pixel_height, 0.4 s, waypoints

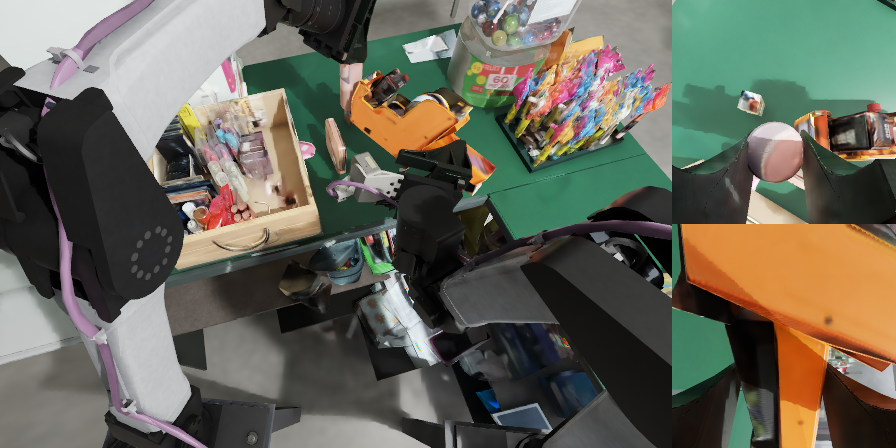R 157 446 334, 20 9 98, 16 -98 6, 58. L 16 355 475, 56 59 57, 72 -1 -69, 32. Camera 571, -3 89 45, 100 3 0

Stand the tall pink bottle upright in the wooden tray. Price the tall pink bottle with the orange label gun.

R472185091487529514458 L334043226500498500485
